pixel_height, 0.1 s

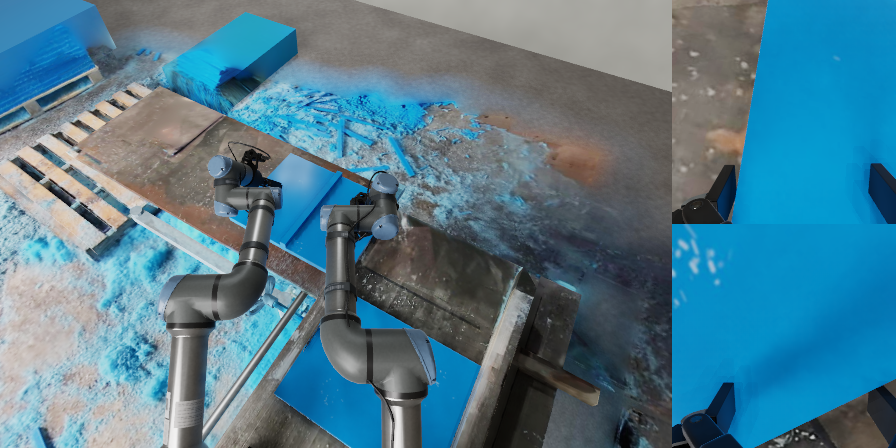R 90 1142 711, -19 98 -8, 90 20 40, 87. L -254 1139 984, 40 81 43, 88 -22 -42, 86. Camera 1216, 0 82 57, 100 0 0

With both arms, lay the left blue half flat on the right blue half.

R360245078501501501499 L275185082500502499499
